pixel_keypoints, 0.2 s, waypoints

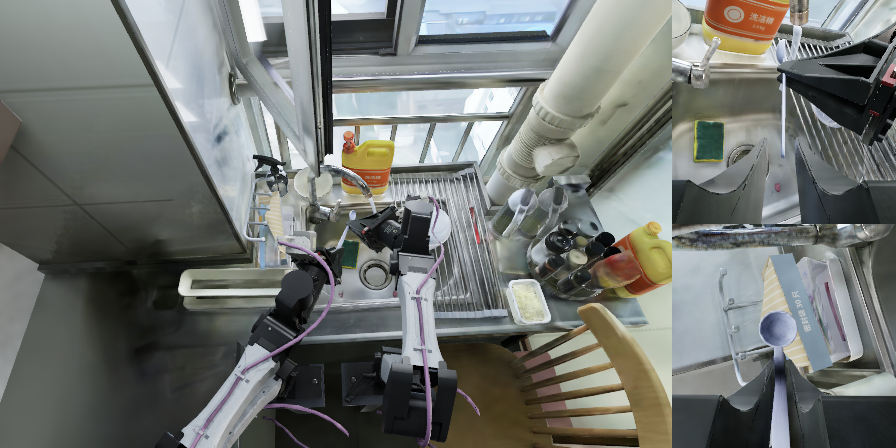R 42 0 888, -52 -43 74, 37 66 65, 8. L 0 60 845, 36 -75 56, 86 3 -51, 19. Camera 982, 0 -50 -87

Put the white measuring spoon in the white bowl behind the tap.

R548535499516495502519503497 L480604499503539505496538494
